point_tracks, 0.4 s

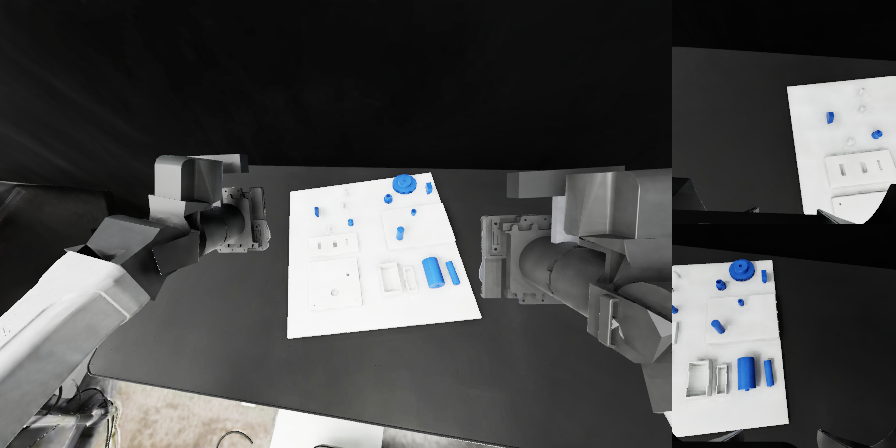R 243 73 402, 12 -13 98, 99 -4 -13, 63. L -153 23 530, 13 -19 97, 99 -1 -13, 49. Camera 598, -12 -54 -83
0: (564.2, 312.6, 0.284)
1: (476.9, 276.2, 0.408)
2: (539.3, 275.1, 0.397)
10: (220.3, 255.4, 0.413)
11: (271.7, 236.1, 0.526)
12: (236.4, 236.4, 0.535)

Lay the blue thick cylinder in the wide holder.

0: (518.4, 290.4, 0.328)
1: (453.3, 281.1, 0.450)
2: (504.1, 278.2, 0.442)
10: (257.3, 235.7, 0.460)
11: (292.9, 222.6, 0.575)
12: (264.1, 224.6, 0.580)
